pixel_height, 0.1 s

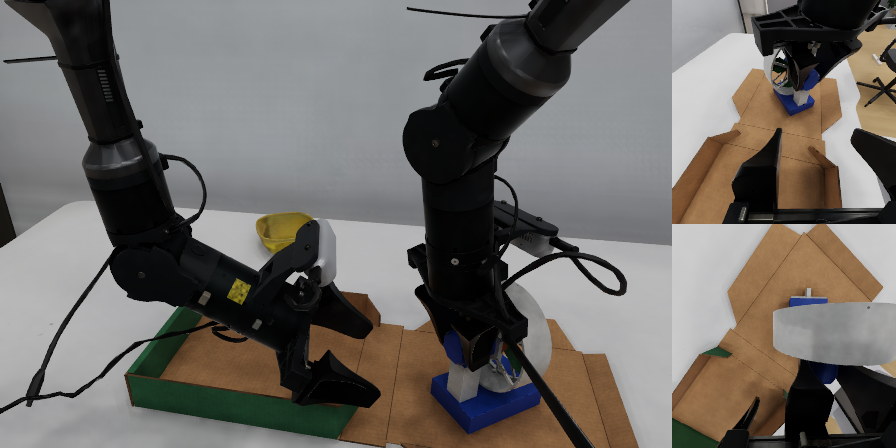R 126 344 422, 15 98 8, 46 0 -89, 34. L 26 355 415, 84 54 1, 1 0 -100, 90. Camera 435, 0 45 89, 100 0 0

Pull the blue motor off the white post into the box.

R476343102501464499466 L362358080500500500501
